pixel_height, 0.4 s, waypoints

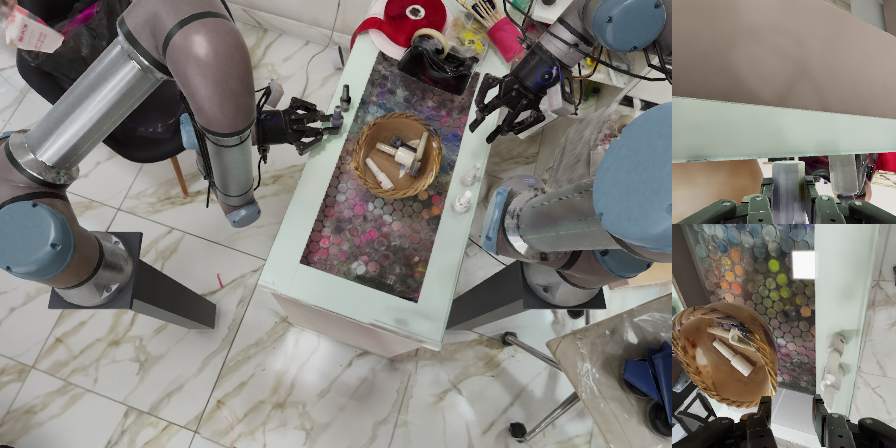R 290 744 446, -50 76 -41, 85 34 -41, 37. L -1 865 536, 97 18 18, -17 -4 98, 28. Camera 897, 1 95 33, 100 -1 0

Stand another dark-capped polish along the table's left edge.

R460128155550413533499 L332124032500500499523
